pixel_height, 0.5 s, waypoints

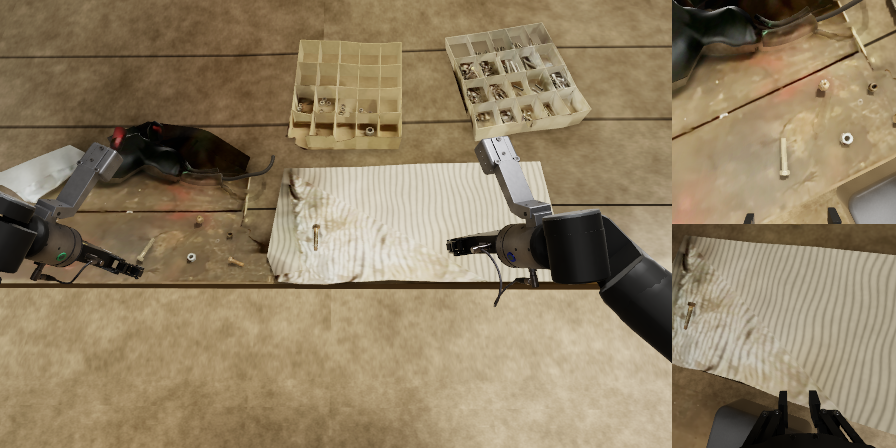R 181 747 347, -28 87 40, 95 20 23, 20. L -381 795 340, 11 97 23, 91 0 -41, 70. Camera 858, -2 89 46, 100 2 0

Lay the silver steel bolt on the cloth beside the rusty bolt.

R461243111500500500499 L132254034485501507500
